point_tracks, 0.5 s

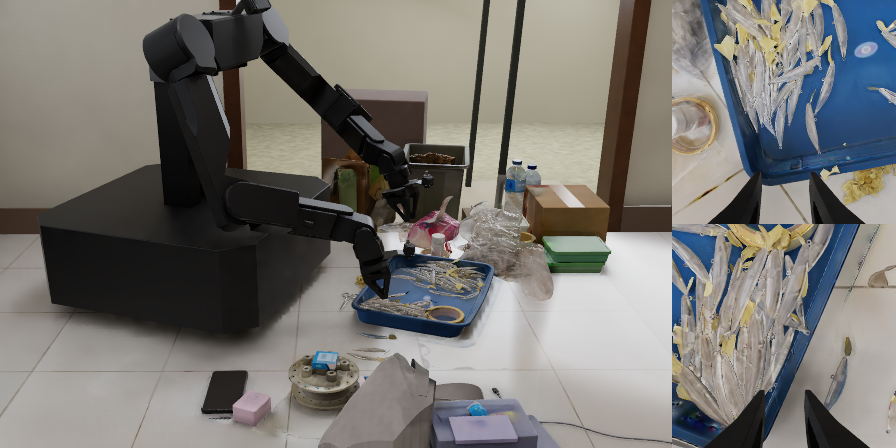R 114 165 1832, 30 88 36, 2 37 -93, 23. L 203 -21 2096, 31 93 19, -56 34 -75, 28. Camera 876, 0 -94 -34
0: (368.9, 249.1, 1.789)
1: (382.5, 288.3, 1.852)
2: (383.9, 296.4, 1.812)
10: (396.5, 175.5, 2.073)
11: (405.1, 219.3, 2.078)
12: (413.5, 213.5, 2.114)

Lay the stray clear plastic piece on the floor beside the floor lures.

0: (377.3, 235.0, 1.906)
1: (391.9, 270.0, 1.974)
2: (396.2, 277.0, 1.934)
10: (396.5, 175.6, 2.073)
11: (404.9, 219.4, 2.077)
12: (413.6, 213.4, 2.115)
